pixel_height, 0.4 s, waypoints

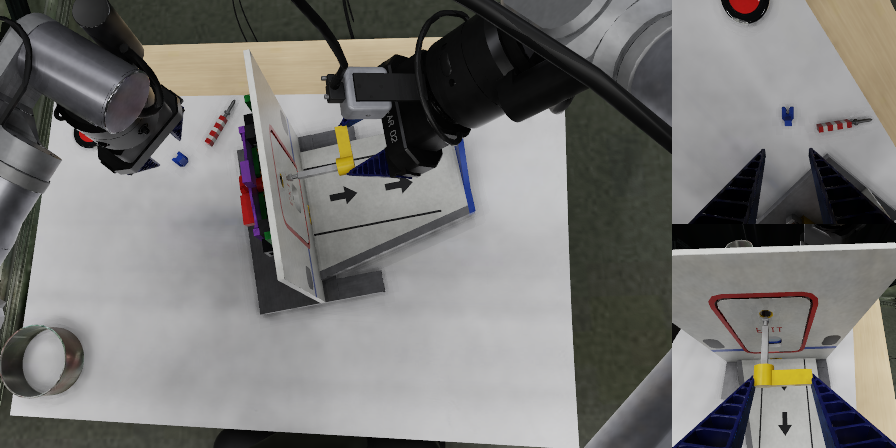R -69 644 227, -75 65 -13, -17 0 99, 55. L -342 766 281, -14 98 11, 62 0 79, 45. Camera 856, -13 97 21, 99 13 0

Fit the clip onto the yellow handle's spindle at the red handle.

R345149212501500500459 L165148090500500500500
